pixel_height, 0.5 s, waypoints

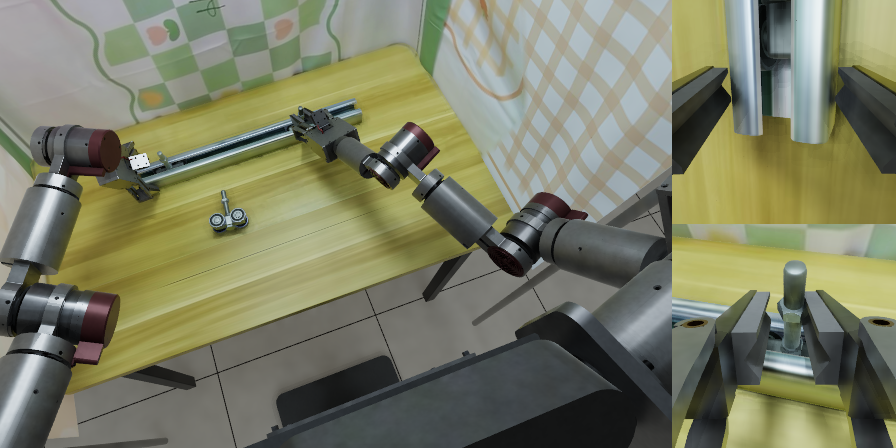R -81 882 648, -47 51 72, 84 0 55, 19. L -430 926 516, 3 93 37, 34 34 -88, 59. Camera 954, 0 92 39, 100 0 0

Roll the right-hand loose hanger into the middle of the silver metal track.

R288121071500491500499 L149176027501501499492
